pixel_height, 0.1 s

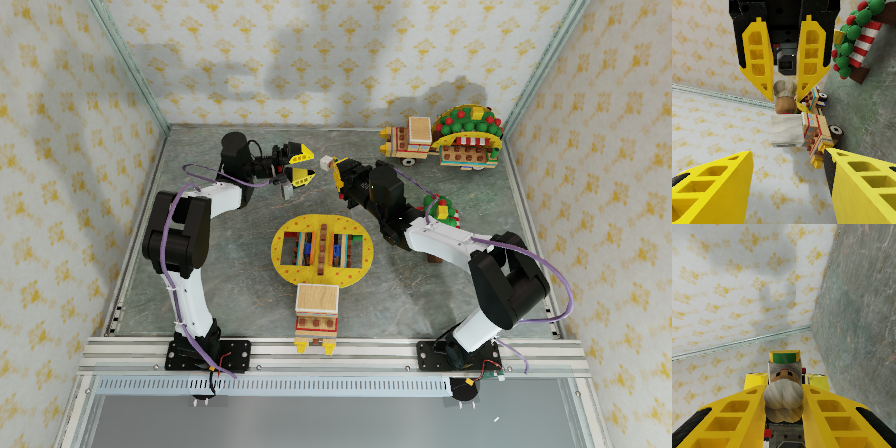R 11 723 562, -59 20 78, 1 97 -24, 22. L -60 731 583, 100 1 8, 1 96 -27, 48. Camera 954, 1 87 49, 100 -1 0

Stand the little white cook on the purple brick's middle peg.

R338170231500500500478 L310165223500500500501
